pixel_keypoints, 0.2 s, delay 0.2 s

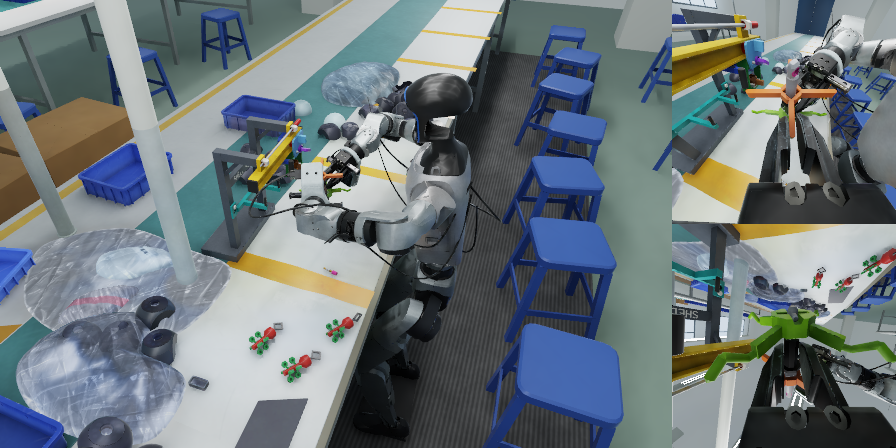R -30 -99 1161, -66 70 -28, 74 53 -41, 14. L -37 -84 1106, 10 -43 90, 99 -3 -12, 6. Camera 893, 0 -78 -63

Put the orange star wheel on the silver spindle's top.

R519394500485438498491444503 L478480505489449505481450504
